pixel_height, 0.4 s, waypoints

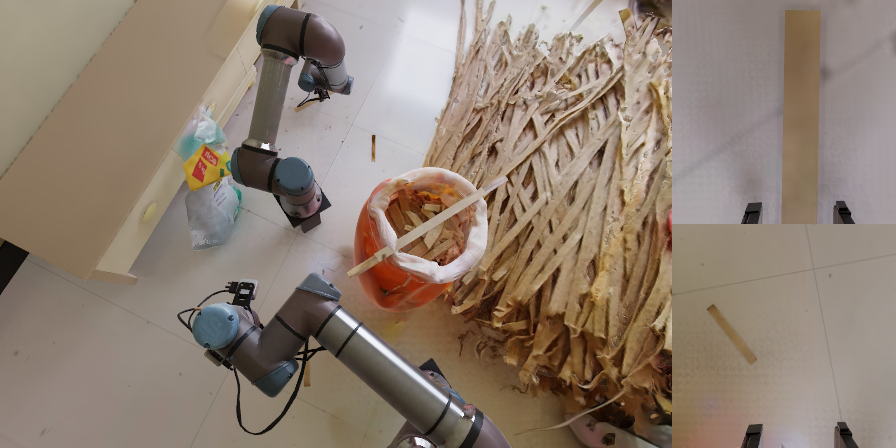R -208 918 -19, 0 100 0, -81 0 58, 46. L -83 1466 1044, -1 100 0, -51 -1 86, 46. Camera 1490, 0 97 26, 100 0 0

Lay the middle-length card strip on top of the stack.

R255323573500500500501 L318096020500500500493
